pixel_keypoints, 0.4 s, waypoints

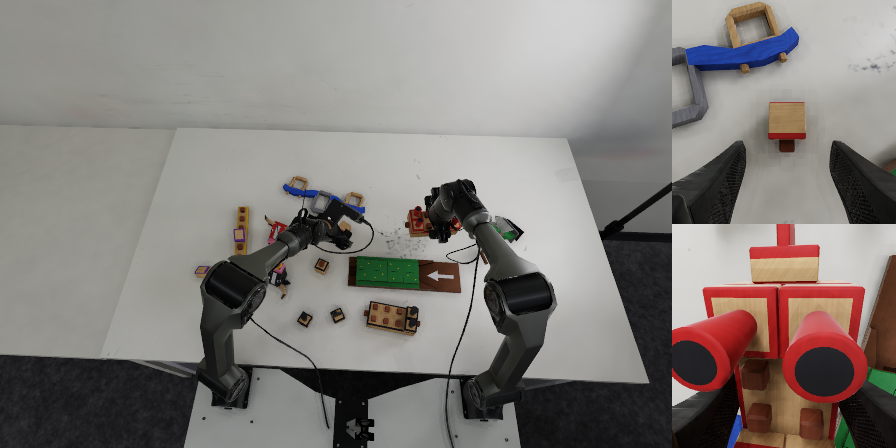R 265 -4 1004, 0 27 96, 7 96 -27, 66. L 6 19 1063, 33 2 94, 80 53 -29, 60. Camera 996, -1 -48 -88

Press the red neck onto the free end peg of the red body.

R608478500595486494597510505 L494507548517518544498500542
